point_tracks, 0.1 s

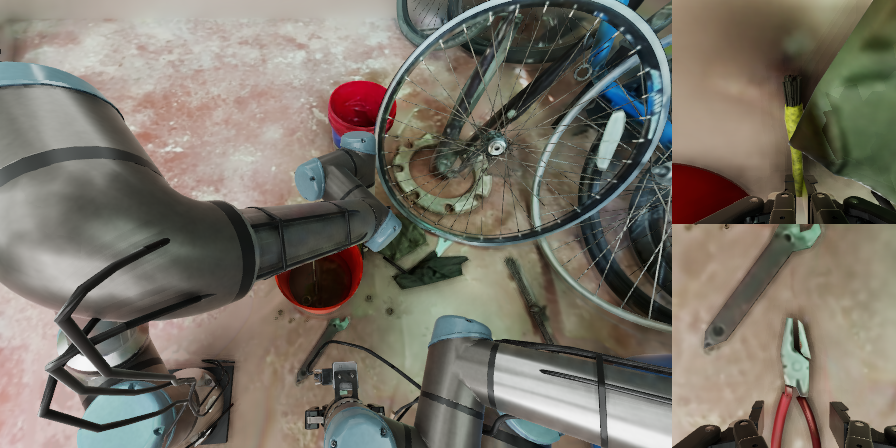R 13 377 577, -4 44 90, 100 -2 5, 56. L 62 83 772, 5 83 55, 99 -12 10, 10. Camera 743, 3 -45 -89
0: (346.6, 420.8, 0.470)
1: (323.5, 411.4, 0.575)
2: (361.2, 409.5, 0.579)
10: (358.6, 217.0, 0.706)
11: (364.3, 253.8, 0.773)
12: (353.3, 255.2, 0.771)

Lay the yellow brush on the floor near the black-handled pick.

0: (346.7, 420.9, 0.470)
1: (323.7, 411.4, 0.575)
2: (361.0, 409.4, 0.579)
10: (353.0, 211.9, 0.701)
11: (357.4, 249.5, 0.769)
12: (350.1, 250.4, 0.767)
